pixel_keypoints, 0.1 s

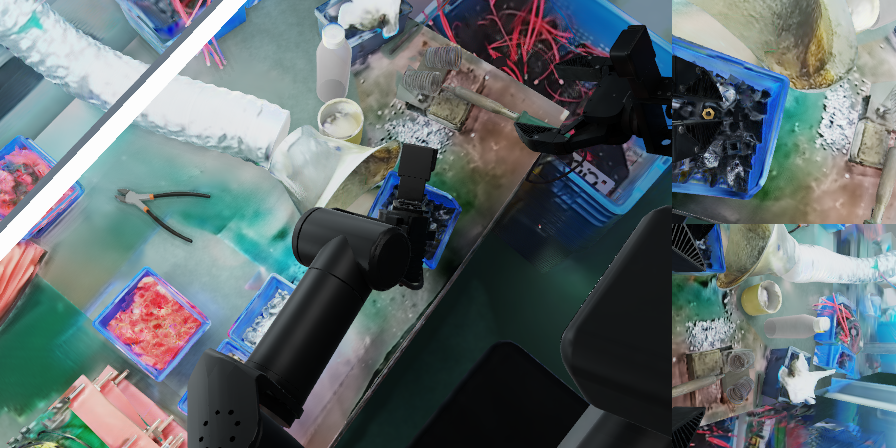R 269 -180 1006, -67 -23 71, 57 -77 29, 108. L 104 -4 1132, 9 -13 99, 98 18 -7, 19. Camera 1117, 0 -35 -94

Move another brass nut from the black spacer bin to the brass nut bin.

R770323500 L567510506580500506553493506
